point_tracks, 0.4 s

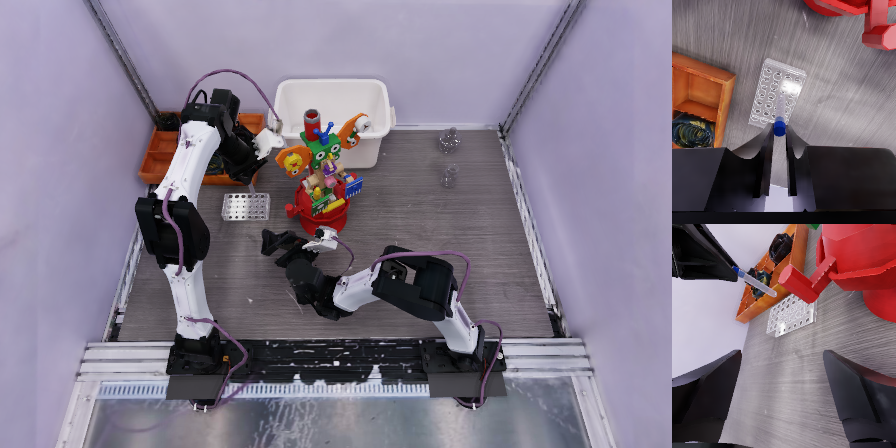R -140 32 963, -28 -80 53, 63 26 73, 86. L -228 -120 982, 35 31 88, 33 84 -43, 11. Camera 968, 0 -49 -87
0: (291.2, 278.0, 0.899)
1: (264.8, 231.5, 0.925)
2: (295.6, 241.5, 1.002)
10: (219.6, 155.8, 0.876)
11: (249.5, 182.5, 0.976)
12: (246.8, 173.0, 0.989)

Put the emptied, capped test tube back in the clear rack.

0: (286.9, 281.8, 0.905)
1: (262.4, 234.7, 0.932)
2: (292.5, 245.8, 1.010)
10: (222.6, 163.0, 0.907)
11: (249.9, 188.7, 1.007)
12: (248.6, 182.7, 1.016)
